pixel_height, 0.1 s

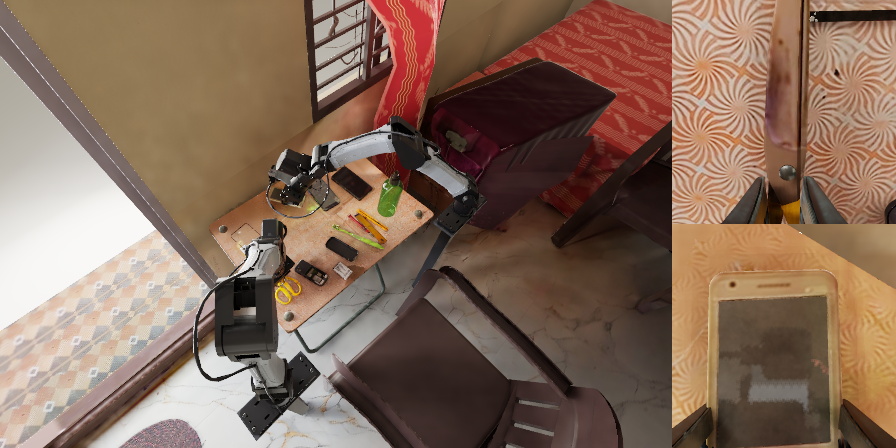R -166 907 677, -52 85 13, 26 2 96, 54. L -179 919 387, -11 98 15, 67 -4 74, 17. Camera 946, 0 85 53, 100 0 0

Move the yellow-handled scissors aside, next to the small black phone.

R289200014501501497460 L276280011496499502483
